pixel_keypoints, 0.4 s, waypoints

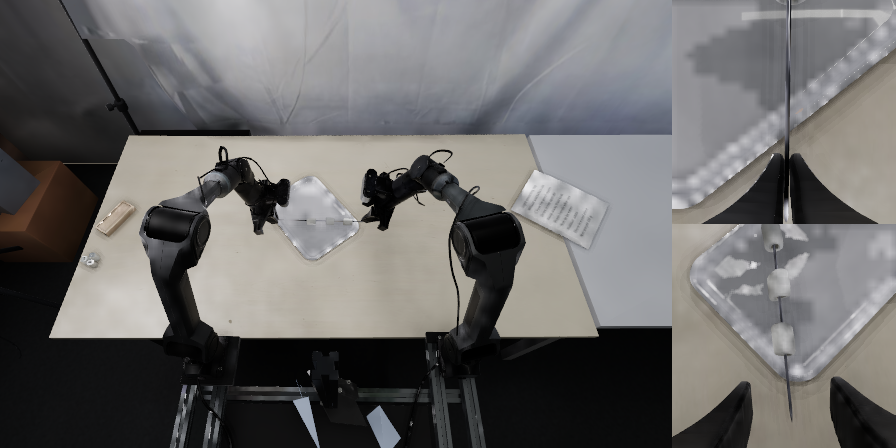R 83 -35 957, -55 36 75, 9 -87 49, 43. L -176 -14 1009, 27 49 83, -3 86 -50, 2. Camera 930, 0 -51 -86

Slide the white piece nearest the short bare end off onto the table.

R558453510527496507527470504 L419457500438495502439490498
